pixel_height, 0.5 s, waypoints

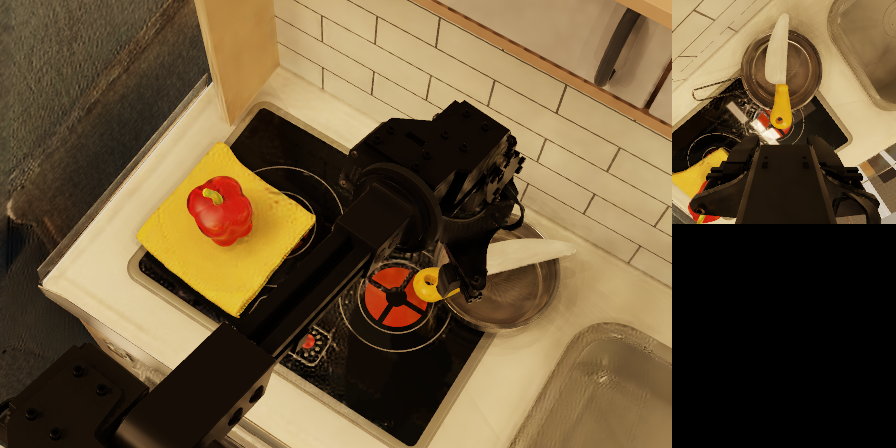R 73 649 262, 1 100 0, 32 0 -95, 42. Camera 765, 0 92 40, 100 0 0

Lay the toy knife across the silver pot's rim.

R436249116499500501501
